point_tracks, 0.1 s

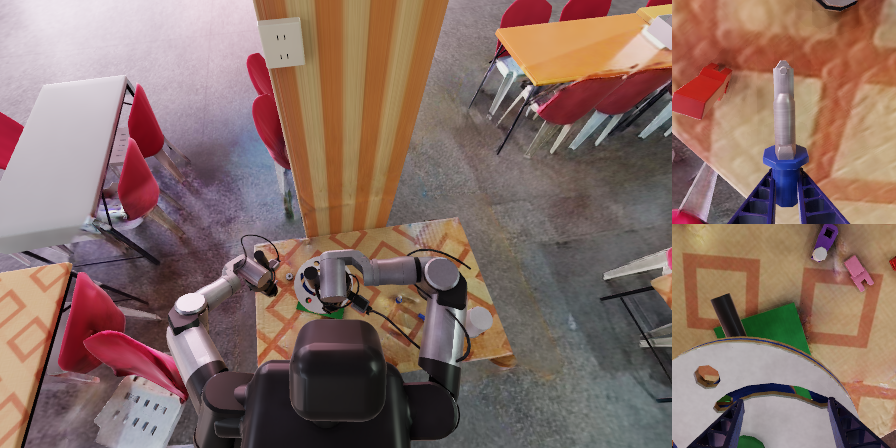R 6 260 1026, 12 47 87, -50 79 -36, 54. L -287 293 1288, 5 45 89, 89 39 -24, 15. Camera 1314, -2 -48 -88
0: (333.4, 290.8, 0.921)
1: (343.3, 291.3, 1.039)
2: (332.4, 310.4, 1.012)
10: (260.9, 285.4, 1.181)
11: (272.0, 294.7, 1.284)
12: (265.0, 291.1, 1.292)

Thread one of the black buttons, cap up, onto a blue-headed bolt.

0: (335.3, 294.8, 0.922)
1: (345.5, 295.1, 1.039)
2: (335.0, 314.8, 1.012)
10: (260.8, 284.5, 1.174)
11: (270.5, 293.1, 1.279)
12: (266.6, 291.0, 1.284)
